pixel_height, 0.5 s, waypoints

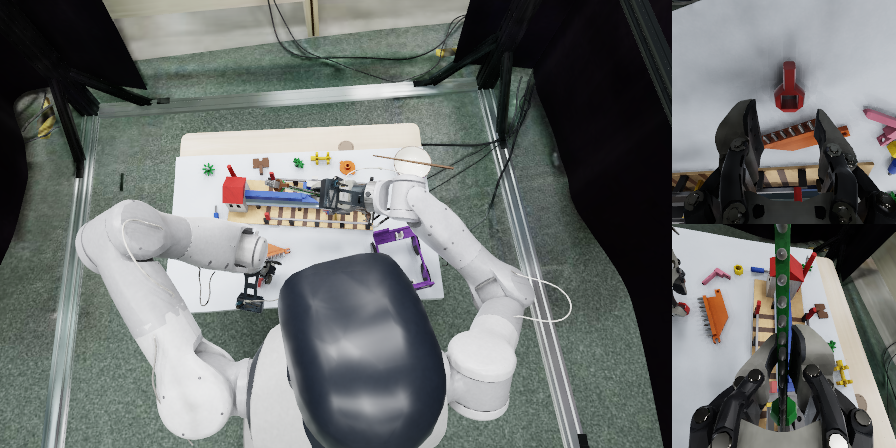R -52 1007 440, -90 38 22, 11 -29 95, 9. L -211 1196 277, 0 100 -1, -99 0 17, 47. Camera 1235, 0 94 34, 100 0 0

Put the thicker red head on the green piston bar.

R314194227500500500491 L261276013499499503501
